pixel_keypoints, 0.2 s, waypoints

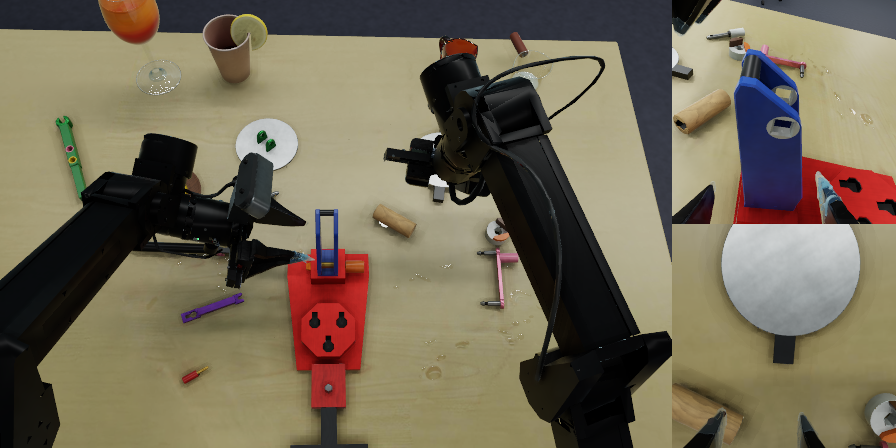R 144 -60 755, 0 17 99, 99 17 -2, 34. L -49 20 711, 94 20 27, 1 79 -61, 52. Camera 746, 0 -42 -91

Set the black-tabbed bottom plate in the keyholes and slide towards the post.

R625401509589434509631443505 L369496500461556502463493498
